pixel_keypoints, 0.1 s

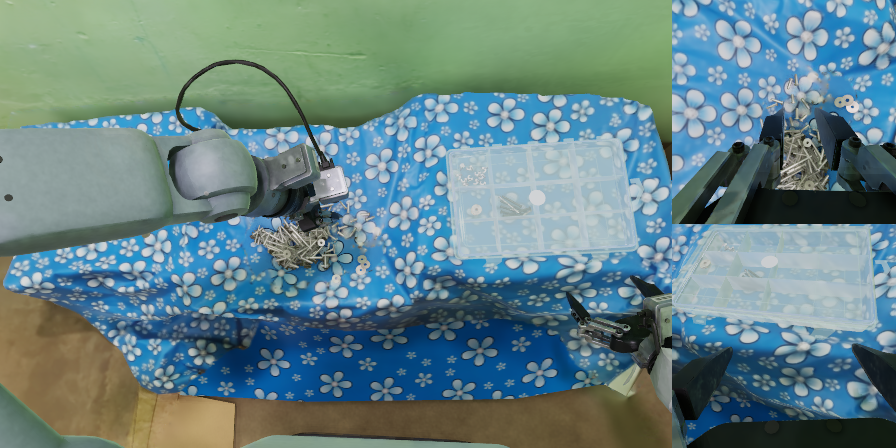R 402 93 742, -15 -55 82, 97 -24 2, 101. L 1 -25 800, 46 9 88, 26 94 -23, 26. Camera 873, -9 -31 -95

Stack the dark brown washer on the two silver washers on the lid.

L437460505482498503475454504
